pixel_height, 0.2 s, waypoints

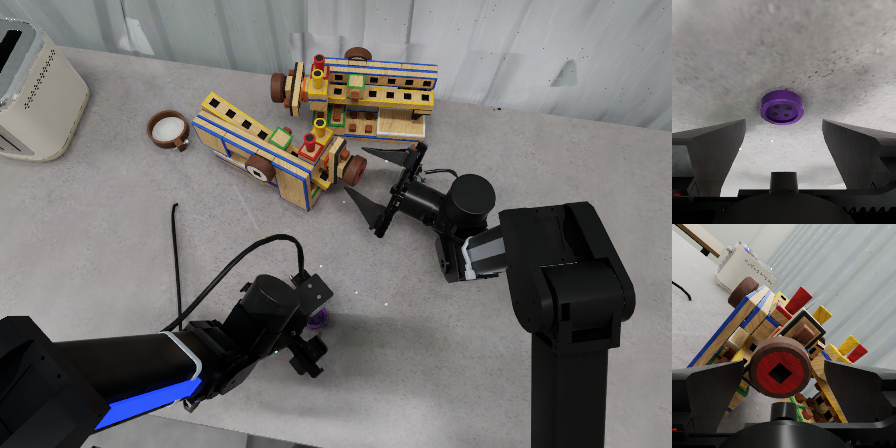R 41 625 343, -86 1 51, 37 -67 64, 71. L -51 714 116, 37 87 32, -65 0 76, 66. Camera 757, 0 93 37, 100 0 0

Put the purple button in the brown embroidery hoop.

R358173130500498500501 L304320044500501499499
